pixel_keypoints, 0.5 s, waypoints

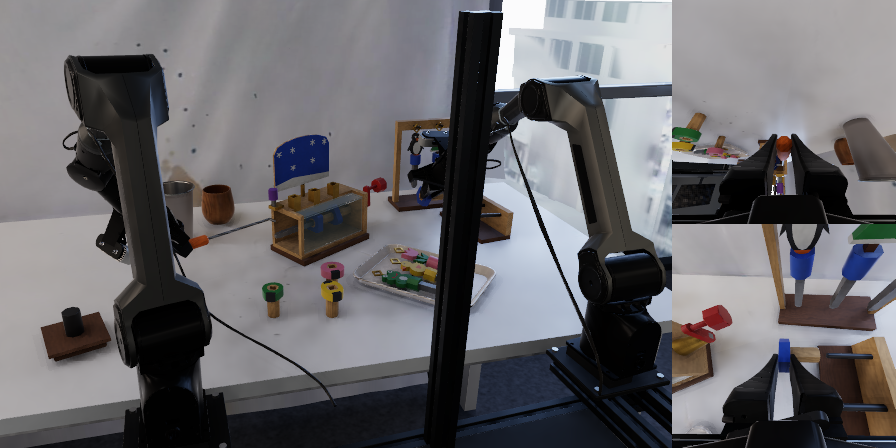R 211 -74 1294, -31 46 83, 93 -5 38, 14. L -277 42 1011, 38 58 71, -71 -31 63, 18. Camera 528, 0 -92 -40

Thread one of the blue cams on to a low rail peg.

R618409501588452503596452499 L303474500342533495348538506
